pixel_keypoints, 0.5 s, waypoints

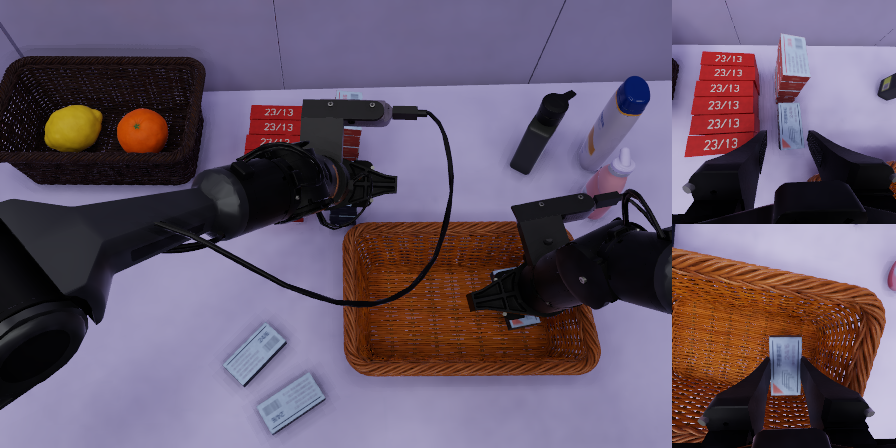R 225 88 669, -5 25 97, 98 -18 10, 35. L -2 -54 701, 12 -6 99, 99 5 -11, 53. Camera 685, 0 -47 -88

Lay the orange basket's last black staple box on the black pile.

R656446425604500440647496435 L390589389470604386416560413
